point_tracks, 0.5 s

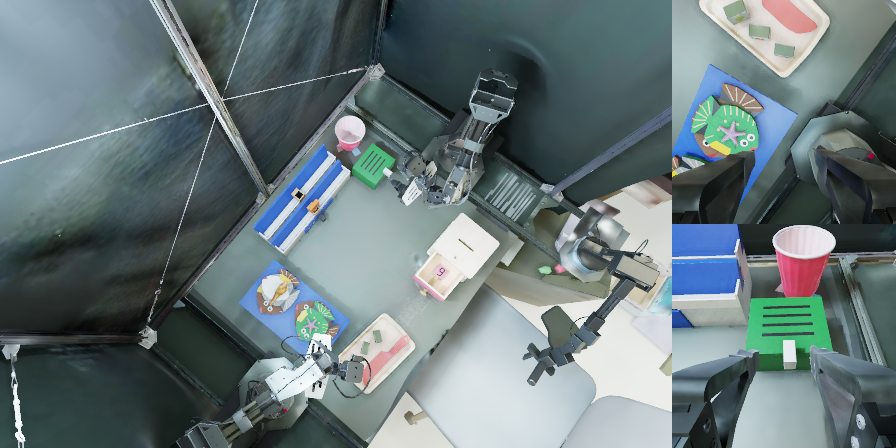R 186 -158 1459, -64 -39 66, 64 -75 18, 41. L -50 365 1229, 1 23 97, -13 97 -22, 52. Camera 1511, -1 -22 -97
0: (424.5, 186.9, 1.381)
1: (389.2, 180.9, 1.454)
2: (401.1, 166.9, 1.465)
10: (314.4, 364.6, 1.112)
11: (315.0, 375.5, 1.221)
12: (318.9, 347.5, 1.237)

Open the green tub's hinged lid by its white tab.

0: (427.8, 193.7, 1.415)
1: (391.5, 183.8, 1.473)
2: (403.6, 169.4, 1.482)
10: (314.3, 364.6, 1.112)
11: (315.0, 375.5, 1.221)
12: (318.9, 347.4, 1.237)
